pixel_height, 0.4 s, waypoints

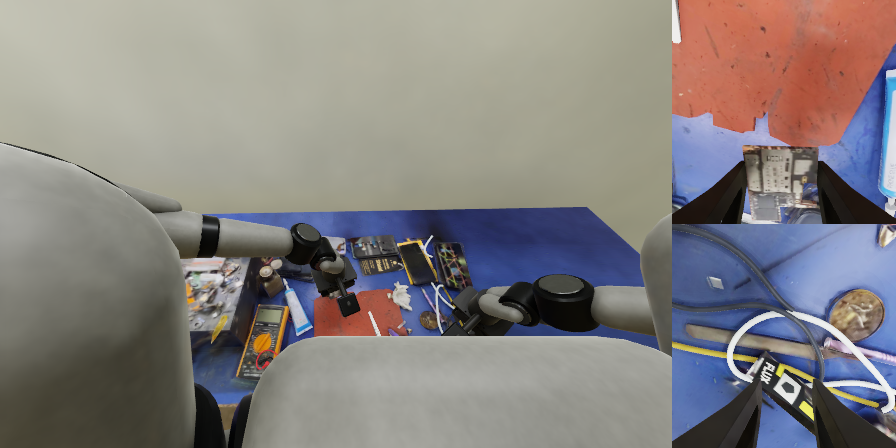R 306 558 198, 3 100 3, -58 -1 82, 30. L -7 575 300, 1 100 1, -93 1 -38, 42. Base. Camera 659, 0 72 69, 100 1 0

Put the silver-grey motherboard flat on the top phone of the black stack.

R458337096497470500500 L329277089499466500493 B500500500
